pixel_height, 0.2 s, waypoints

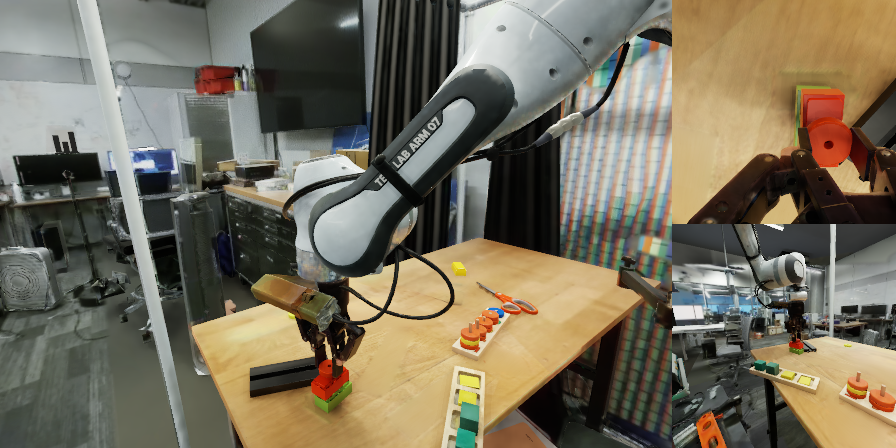R -22 368 495, 0 100 0, -77 0 64, 35. Camera 436, -1 24 97, 100 3 0

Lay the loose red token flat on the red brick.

R330364069500500500465
